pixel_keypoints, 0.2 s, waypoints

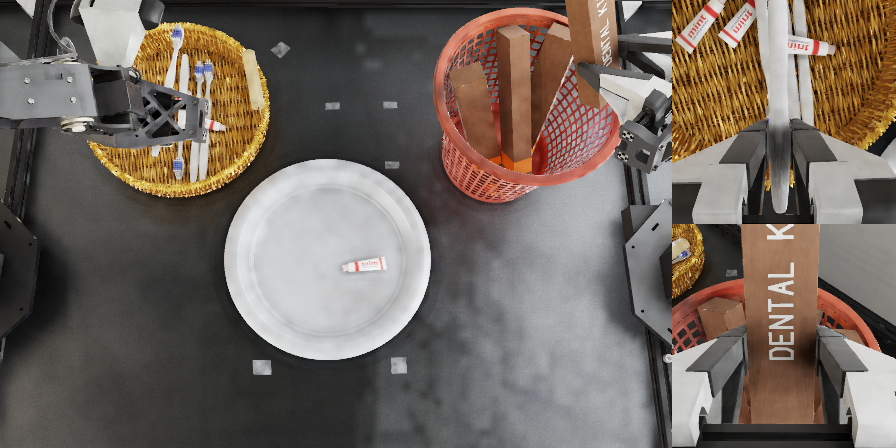R 254 -159 611, -67 -54 51, 70 -68 21, 34. L -205 -118 749, 7 -4 100, 99 7 -7, 10. Camera 803, 1 -28 -96

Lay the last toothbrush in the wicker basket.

R869336507752264517765244504 L286333525326351523310350519
